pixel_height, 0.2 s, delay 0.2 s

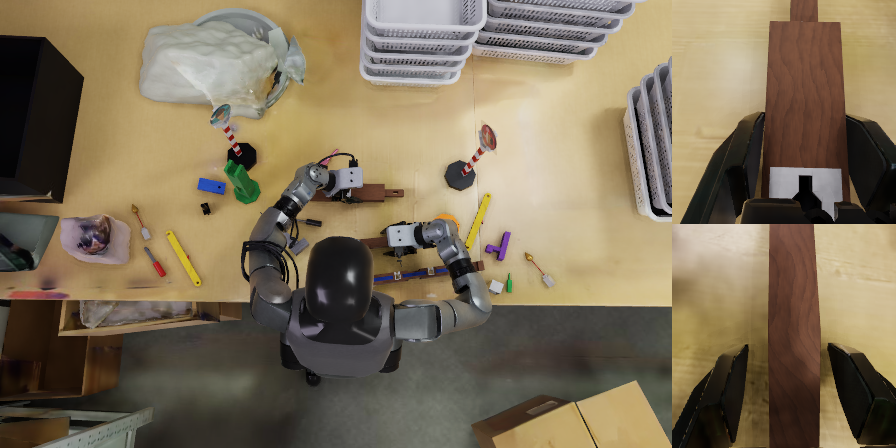R 128 1320 242, -71 70 -4, -10 -4 99, 48. L 61 1310 373, 73 68 -5, -3 -3 -100, 44. Camera 1340, 0 98 22, 100 0 0

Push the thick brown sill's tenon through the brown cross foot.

R386243020500500500452 L362191038502501498456
